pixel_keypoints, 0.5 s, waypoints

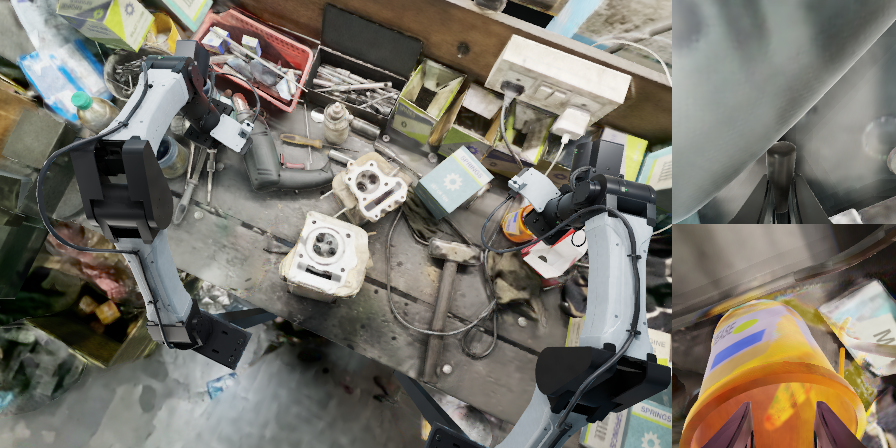R 405 -7 782, 7 12 99, 74 -67 3, 30. L -251 -189 882, 13 25 96, -46 87 -16, 10. Camera 844, 0 -18 -98

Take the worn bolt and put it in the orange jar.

R757475385708496406725471404 L354319379388376389392364387
